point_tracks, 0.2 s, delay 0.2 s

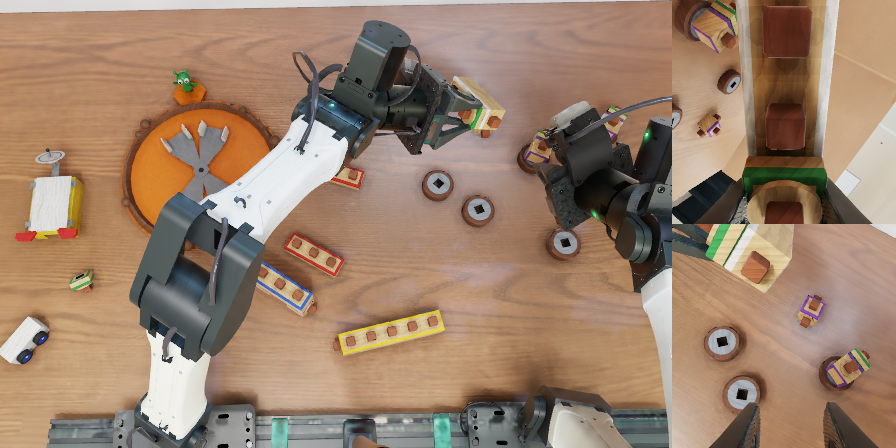R 277 -77 720, -25 -42 87, 86 -52 0, 30. L 182 -150 763, 91 -3 41, 25 -76 -60, 30. Camera 887, 0 -32 -95
0: (615.1, 199.7, 0.616)
1: (534.5, 173.8, 0.720)
2: (567.4, 154.0, 0.720)
10: (393.2, 108.6, 0.713)
11: (476.8, 97.2, 0.748)
12: (462.4, 129.6, 0.778)

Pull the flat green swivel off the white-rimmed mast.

0: (600.9, 183.0, 0.648)
1: (506.5, 162.7, 0.736)
2: (534.1, 114.5, 0.712)
10: (361.1, 101.3, 0.721)
11: (453.1, 100.4, 0.728)
12: (449.2, 113.3, 0.742)
